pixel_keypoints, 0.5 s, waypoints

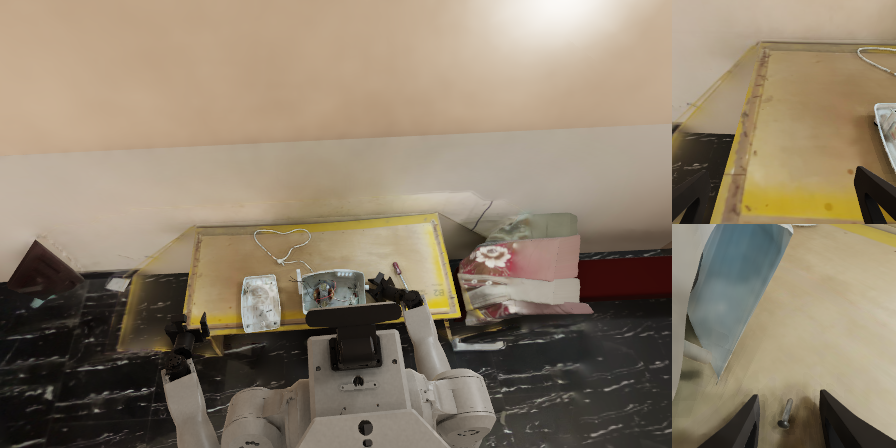R 129 245 1598, -75 -20 63, 55 -72 42, 37. L -507 326 1400, -9 -58 81, 99 -9 5, 89. Camera 1514, -2 -51 -86

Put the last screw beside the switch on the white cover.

R557606502530594507532589497 L349680500
